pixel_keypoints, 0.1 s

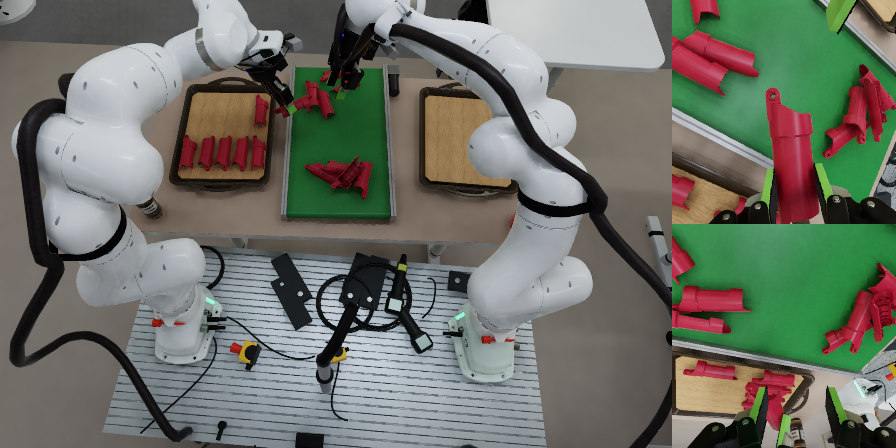R -1 -361 1119, -34 64 69, 40 76 -51, 57. L -133 -320 1144, 39 53 75, 56 51 -65, 37. Camera 1085, 1 -42 -91

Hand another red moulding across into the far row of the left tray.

R509236525493279533507308537 L418279520440326541435323517
